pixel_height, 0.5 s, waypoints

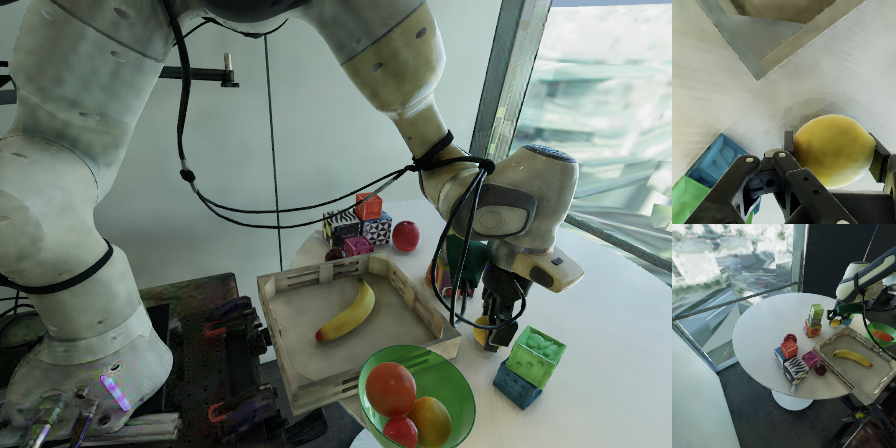R 296 464 435, 1 100 0, 25 0 97, 57. Camera 488, 1 48 88, 100 -3 0

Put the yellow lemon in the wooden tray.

R463291106500489501460
